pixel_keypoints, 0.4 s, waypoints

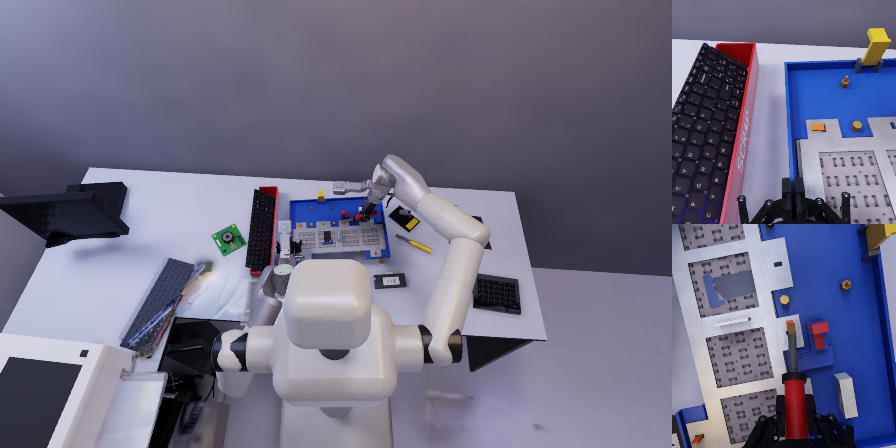R 97 -29 1357, -26 46 85, 11 -86 50, 19. L -171 65 1357, -5 -43 90, 100 -5 3, 4. Camera 1288, 0 -51 -86

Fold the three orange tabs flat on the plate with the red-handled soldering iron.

R541456480530486485530480478 L452551500455526500452526500
